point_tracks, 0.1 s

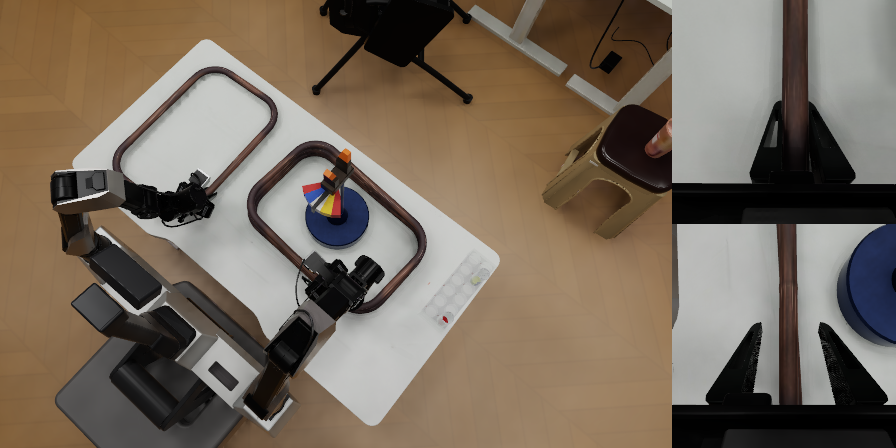R -59 123 1361, -51 -26 82, 70 -68 22, 51. L -361 -91 1517, 40 -34 85, 79 60 -13, 19. Camera 1435, 0 -31 -95
0: (336.8, 288.1, 1.263)
1: (303.1, 281.2, 1.353)
2: (322.8, 261.9, 1.369)
10: (183.9, 205.6, 1.415)
11: (215.9, 196.6, 1.515)
12: (205.6, 188.5, 1.520)

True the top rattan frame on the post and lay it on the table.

0: (336.7, 288.2, 1.263)
1: (303.1, 281.2, 1.353)
2: (322.9, 261.9, 1.369)
10: (183.9, 205.6, 1.415)
11: (213.3, 194.6, 1.516)
12: (208.1, 190.5, 1.519)
